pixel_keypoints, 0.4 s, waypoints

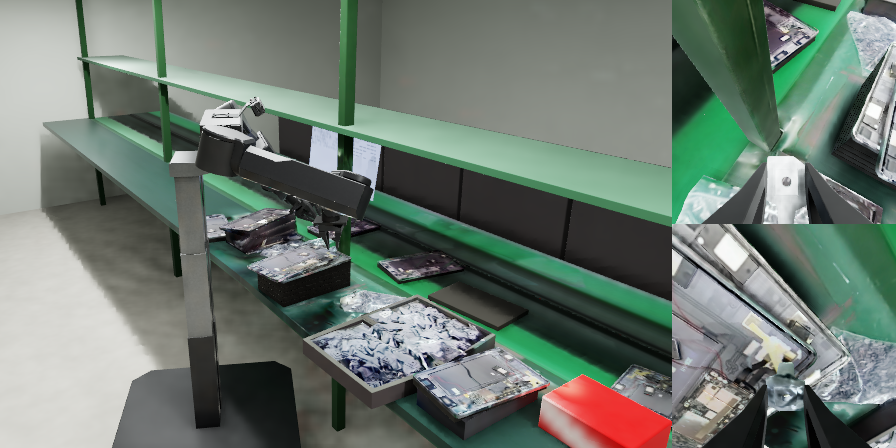R -10 69 1859, 7 94 33, 99 -1 -16, 24. L -61 -15 2058, 72 69 -9, -40 31 -86, 24. Camera 842, 0 -94 -34

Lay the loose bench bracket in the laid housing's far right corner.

R493488506491541506502541507 L461457525484493532487490528
